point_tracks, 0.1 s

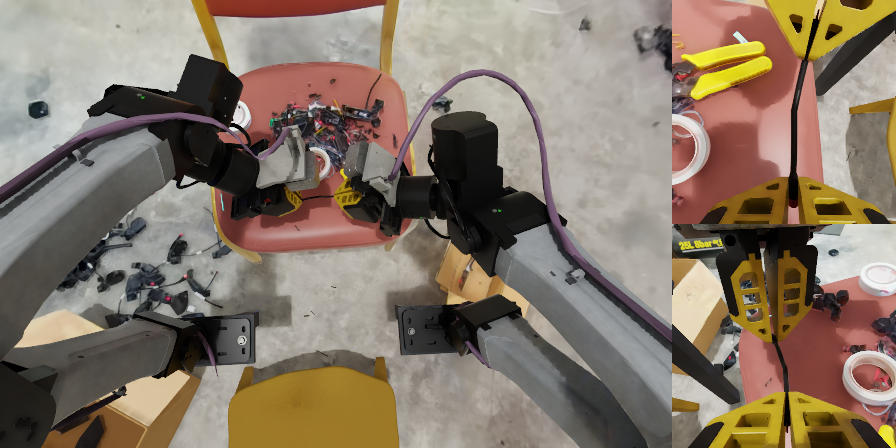R 10 -40 490, -89 -4 46, 20 -93 30, 1. L -65 -38 510, 62 27 73, 4 92 -38, 4. Camera 607, 2 -19 -98
0: (424.4, 197.5, 0.435)
1: (341.1, 203.4, 0.487)
2: (343.9, 190.4, 0.494)
10: (226.4, 168.4, 0.422)
11: (293.8, 206.4, 0.506)
12: (293.8, 192.3, 0.515)

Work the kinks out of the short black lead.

0: (427.8, 187.8, 0.433)
1: (342.8, 204.8, 0.477)
2: (343.6, 192.3, 0.485)
10: (223.5, 168.4, 0.425)
11: (286.8, 208.5, 0.512)
12: (288.8, 196.6, 0.518)
